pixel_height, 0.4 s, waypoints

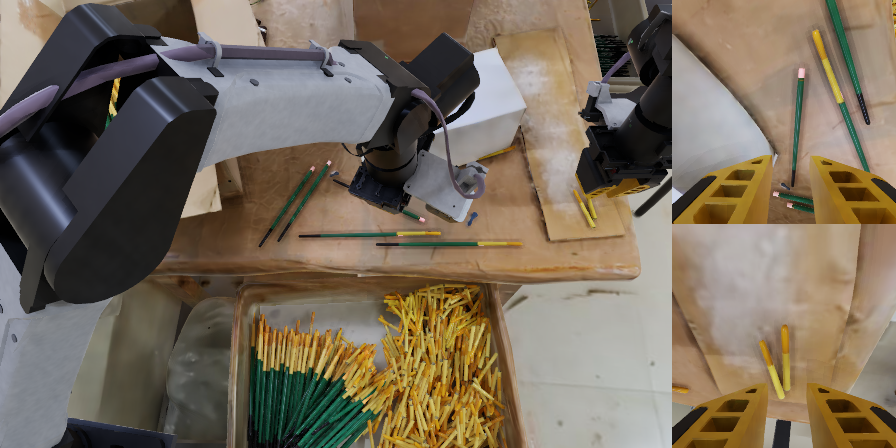R 315 612 314, -12 98 -16, 99 13 6, 22. L 38 577 308, 9 98 16, -44 19 -88, 22. Camera 651, -6 91 41, 100 7 0

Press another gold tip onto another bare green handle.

R602189039500500500501 L396198045499505505501
